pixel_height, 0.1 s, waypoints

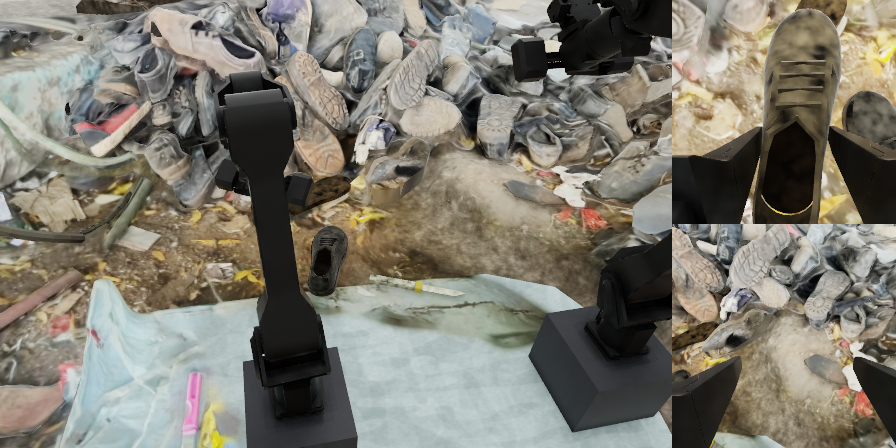R 355 326 787, -13 66 74, 98 -1 18, 86. L -130 595 795, 11 86 50, 95 6 -31, 47. Camera 721, 0 64 77, 100 0 0

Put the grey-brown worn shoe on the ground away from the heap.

L270235062499488501455
